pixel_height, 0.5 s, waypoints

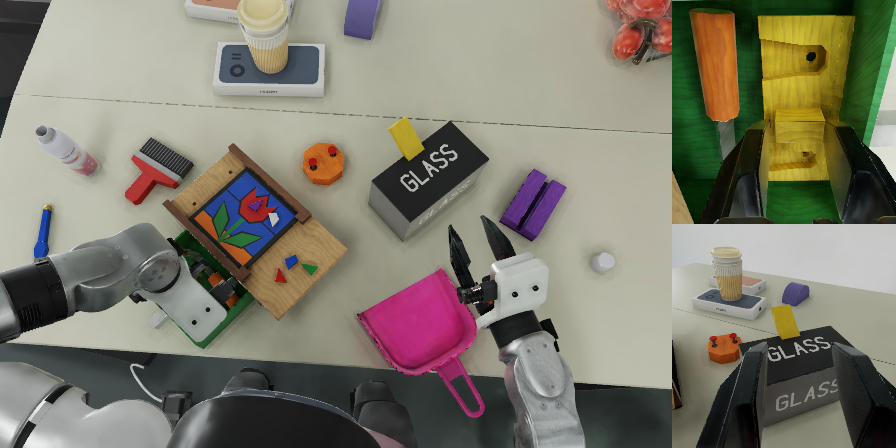R 151 547 196, -31 5 95, 95 -4 31, 33. L -204 690 149, 0 100 -3, -70 -2 -72, 27. Camera 728, 0 94 35, 100 0 0

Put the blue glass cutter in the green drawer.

R469230181500500500501 L185296045500499500505
